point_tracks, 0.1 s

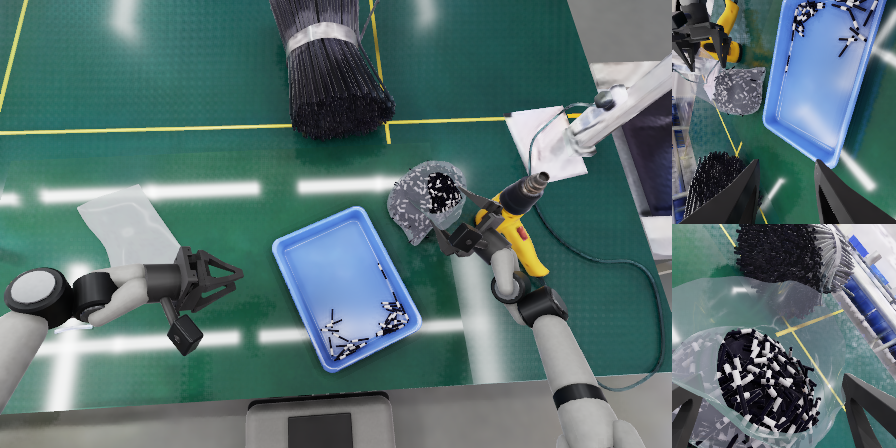R 228 -33 772, -56 -67 48, 54 -74 -41, 85. L -171 93 632, 78 5 62, -49 65 57, 34. Camera 852, 3 -32 -95
0: (494.1, 249.2, 0.713)
1: (432.3, 226.6, 0.793)
2: (466.2, 187.2, 0.750)
10: (154.1, 283.4, 0.558)
11: (227.0, 289.1, 0.648)
12: (238.1, 270.5, 0.616)

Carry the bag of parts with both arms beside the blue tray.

0: (494.1, 249.2, 0.713)
1: (435.3, 223.0, 0.789)
2: (462.9, 191.1, 0.754)
10: (147.4, 284.2, 0.557)
11: (220.9, 290.0, 0.648)
12: (232.2, 270.5, 0.616)
